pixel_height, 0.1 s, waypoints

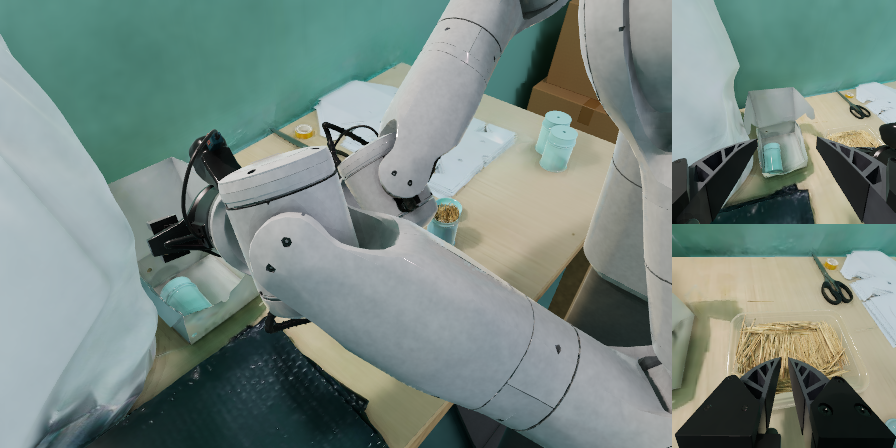R -10 563 593, -28 77 58, 82 -11 55, 10. L -141 394 438, -44 57 69, 84 0 54, 80. Camera 616, 0 68 73, 100 0 0

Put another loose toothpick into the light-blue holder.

R330233042499500501498
